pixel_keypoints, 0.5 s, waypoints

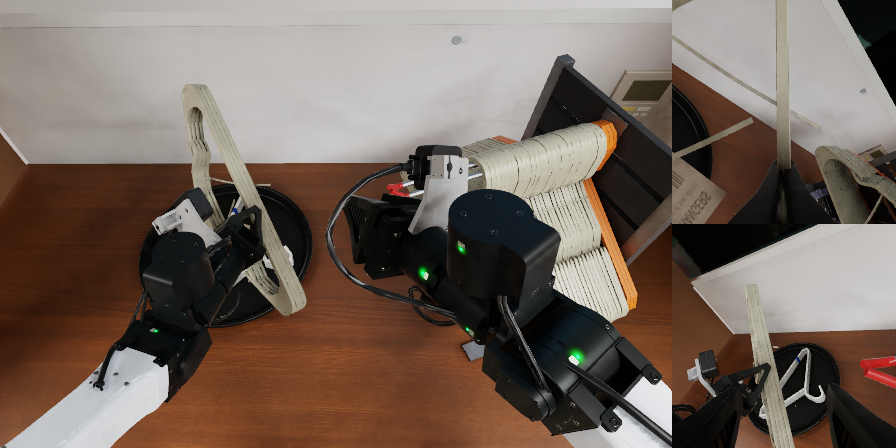R 38 -22 485, -50 -52 69, 83 -5 56, 52. L -125 -15 659, 29 -67 69, 64 -40 -65, 3. Camera 779, -1 -60 -80

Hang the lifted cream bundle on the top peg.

R570428587454403494485436538 L373618357417477254425485263
